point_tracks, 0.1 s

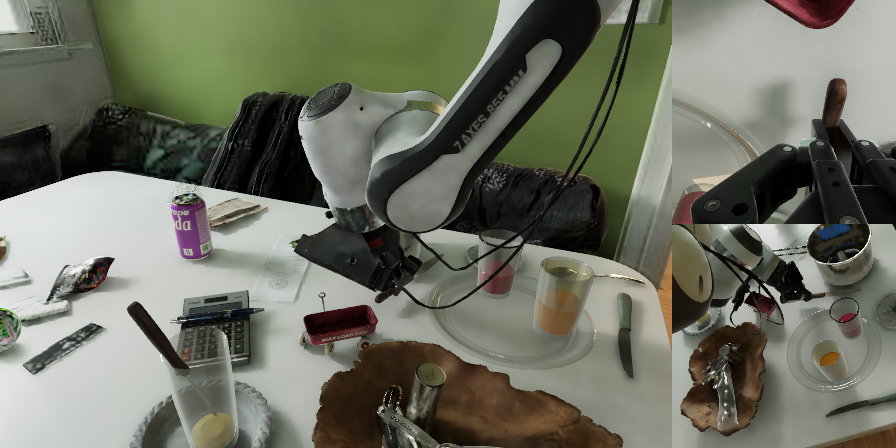R 93 101 711, 31 70 64, -72 -28 64, 12. Camera 428, -3 -90 -43
0: (374.7, 235.4, 0.634)
1: (401.0, 289.4, 0.701)
2: (385.3, 282.2, 0.721)

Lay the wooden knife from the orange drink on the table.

0: (374.9, 242.6, 0.639)
1: (398.9, 293.5, 0.710)
2: (389.1, 288.7, 0.723)
